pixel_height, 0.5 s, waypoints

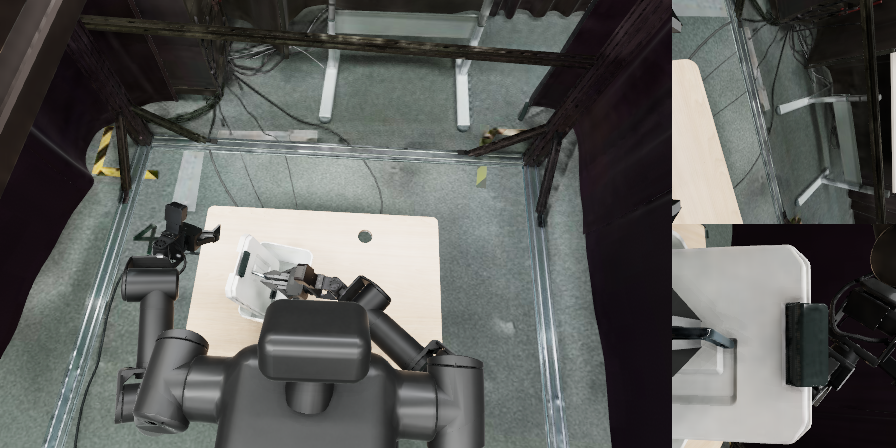R -189 1197 334, -95 25 20, 20 -1 98, 9. L -379 1168 506, 27 58 76, 94 1 -34, 107. Camera 1379, 0 92 39, 100 0 0

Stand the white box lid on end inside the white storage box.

R267281163500500500491 L204219211
